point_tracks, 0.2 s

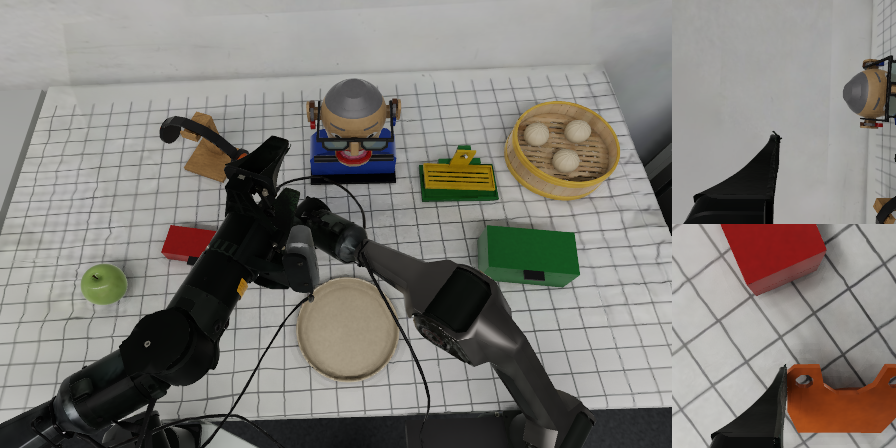R -101 52 885, -26 25 93, 52 -77 36, 88. L -61 -57 519, 39 -80 46, 6 52 85, 88. Camera 857, -3 -44 -90
0: (295.4, 236.4, 0.773)
1: (269.4, 272.2, 0.866)
2: (300.0, 229.1, 0.904)
10: (232.7, 260.4, 0.464)
11: (290.5, 200.9, 0.565)
12: (276.1, 143.5, 0.474)

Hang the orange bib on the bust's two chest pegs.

0: (295.3, 236.3, 0.773)
1: (270.2, 270.8, 0.867)
2: (299.1, 230.1, 0.903)
10: (233.8, 254.8, 0.483)
11: (307.1, 206.5, 0.579)
12: (295.5, 148.7, 0.481)
